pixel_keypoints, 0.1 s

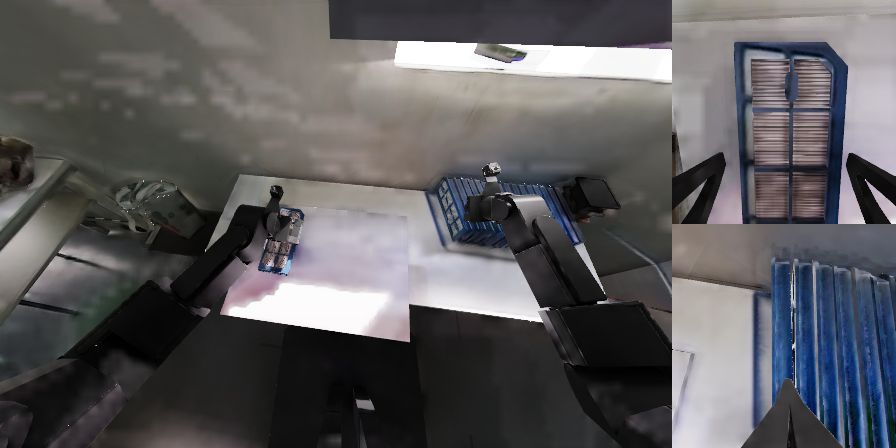R 377 -48 609, 0 -11 99, 100 -6 -1, 0. L -159 23 621, 9 19 98, 98 14 -12, 98. Base. Camera 634, -3 -47 -88

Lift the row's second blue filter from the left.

R661480518 L427494468466511474424501476 B500500500
